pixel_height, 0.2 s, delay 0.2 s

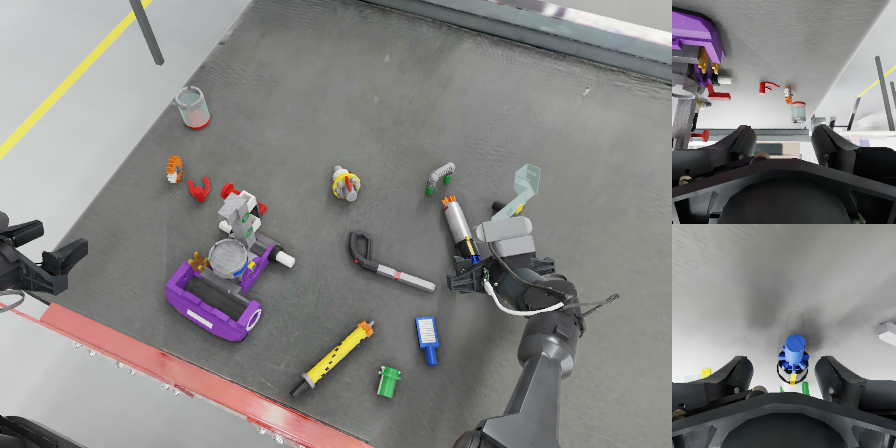R 244 722 341, -11 74 67, -98 1 -18, 55. L -386 583 307, 31 57 76, -92 0 38, 53. Camera 760, 0 87 49, 100 0 0

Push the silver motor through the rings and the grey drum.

R480258047502499500501 L055240176500500500501
